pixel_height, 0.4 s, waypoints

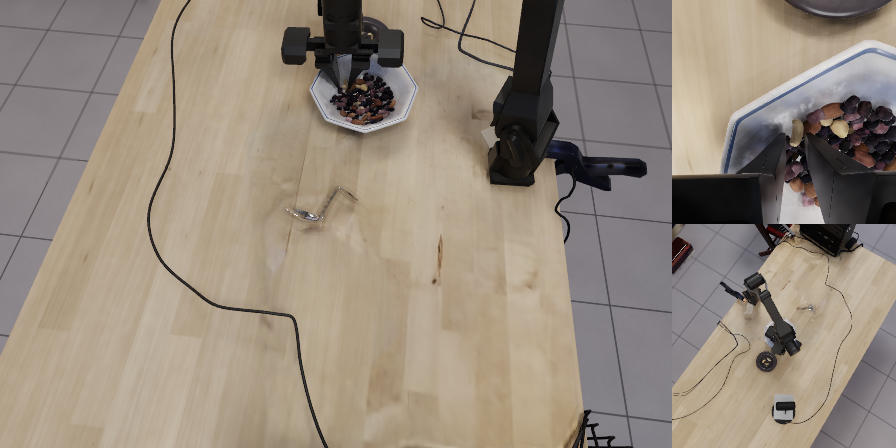R 14 565 555, 4 100 -3, 100 -4 -8, 14. Camera 597, 0 89 45, 100 0 0

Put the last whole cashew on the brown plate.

R345083030500500500488
